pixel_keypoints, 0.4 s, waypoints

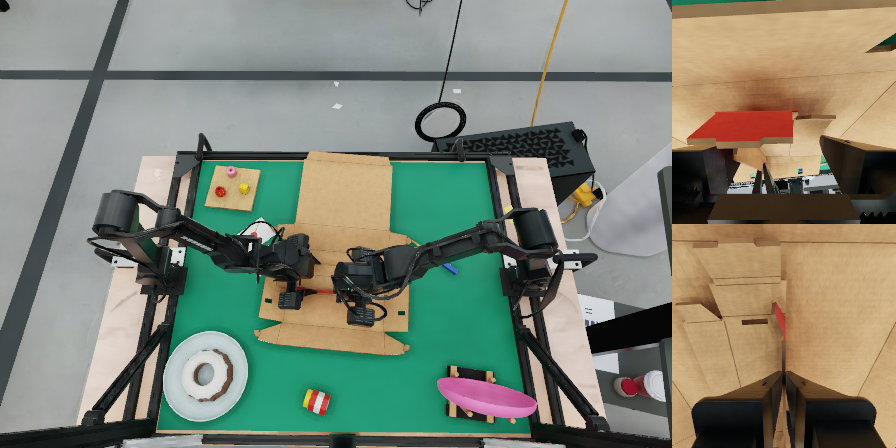R 38 172 991, -38 35 86, -8 91 -41, 2. L -56 138 1018, 69 29 66, 9 -94 32, 73. Camera 1012, -1 -40 -91

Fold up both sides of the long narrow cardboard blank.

R537587500516598500516606503 L443564498482561496478606494
